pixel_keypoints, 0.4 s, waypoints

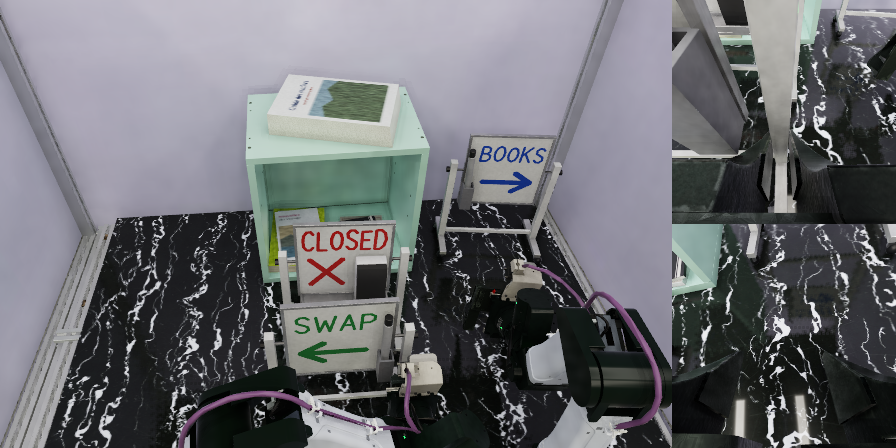R 316 176 1085, -6 -39 92, 99 11 11, 87. L 115 274 928, -7 -59 80, 100 -5 5, 15. Camera 926, 0 -73 -68

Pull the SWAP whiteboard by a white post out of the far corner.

R672678500 L574823502565728499555729499
